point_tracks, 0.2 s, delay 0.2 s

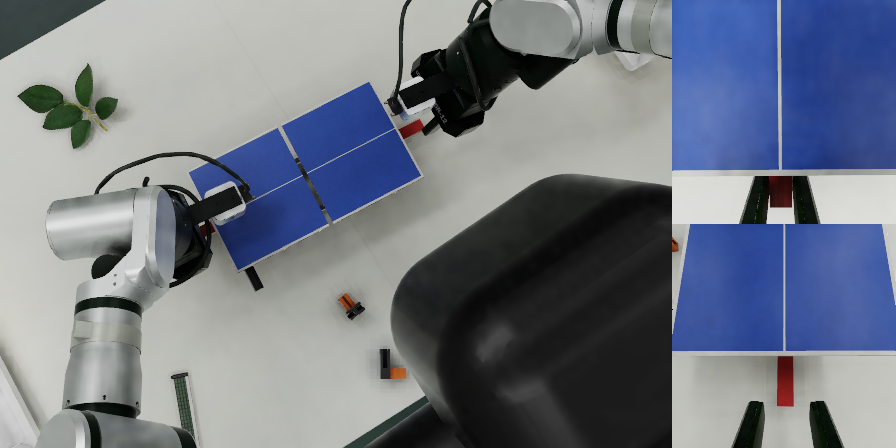R 121 -149 1128, -46 38 80, -47 -87 14, 30. L -199 19 1116, 15 8 98, 46 88 -14, 16. Camera 1167, 0 -16 -99
0: (478.4, 66.1, 1.032)
1: (434.7, 129.2, 1.125)
2: (416.6, 97.6, 1.132)
10: (154.3, 231.9, 0.998)
11: (193.2, 250.1, 1.114)
12: (181.6, 226.7, 1.119)

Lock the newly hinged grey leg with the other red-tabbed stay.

0: (478.3, 66.2, 1.032)
1: (434.6, 129.3, 1.125)
2: (416.5, 97.6, 1.132)
10: (158.3, 230.8, 1.000)
11: (193.6, 244.1, 1.117)
12: (187.2, 231.0, 1.120)
